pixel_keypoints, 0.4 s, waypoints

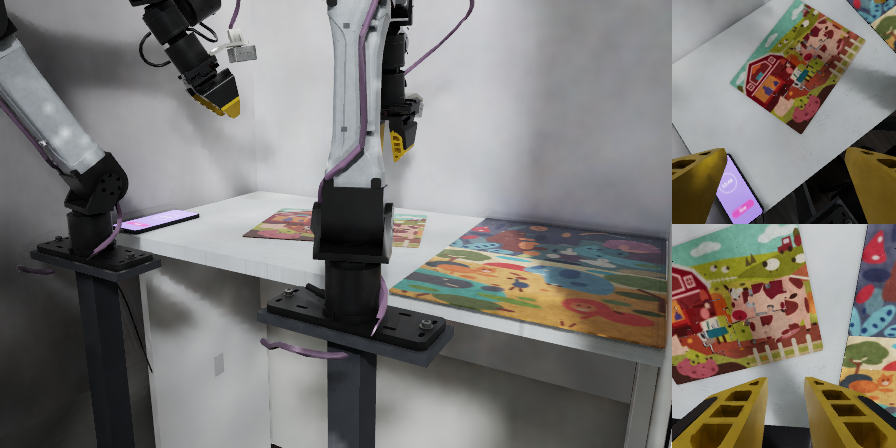R 86 -117 900, 5 91 41, 89 14 -44, 27. L -189 -197 930, 50 76 41, 39 22 -89, 94. Camera 260, 0 -97 -25

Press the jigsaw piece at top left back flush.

R541346538532447530551450538 L346232501397325498384322504
